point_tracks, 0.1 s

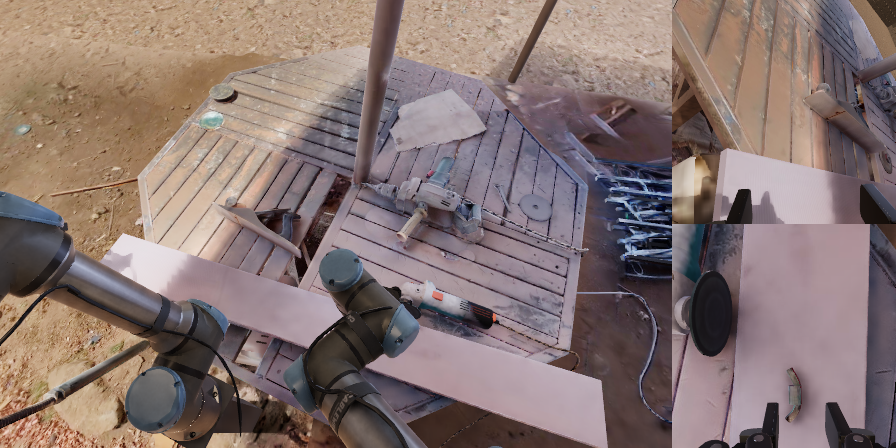R 75 243 861, 24 55 80, -25 83 -50, 34. L -723 14 949, 74 -6 67, 66 -17 -73, 71. Camera 1015, 0 -51 -86
0: (357.9, 306.5, 0.764)
1: (369.5, 314.0, 0.874)
2: (364.9, 335.7, 0.847)
10: (2.3, 232.6, 0.868)
11: (65.7, 226.2, 0.915)
12: (62.4, 231.7, 0.982)

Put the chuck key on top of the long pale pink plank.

0: (358.9, 301.1, 0.735)
1: (370.7, 309.3, 0.845)
2: (365.9, 331.8, 0.818)
